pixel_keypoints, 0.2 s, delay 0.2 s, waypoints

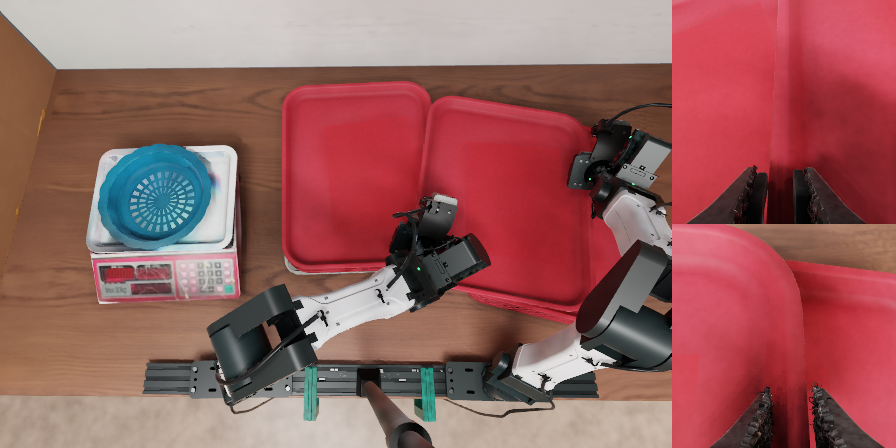R 520 -128 872, 24 -40 88, 97 12 -21, 15. L 158 -13 814, 8 -59 80, 96 25 9, 12. Camera 916, -2 -31 -95

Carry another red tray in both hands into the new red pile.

R822443454791407453803408456 L631556488623491484614488484
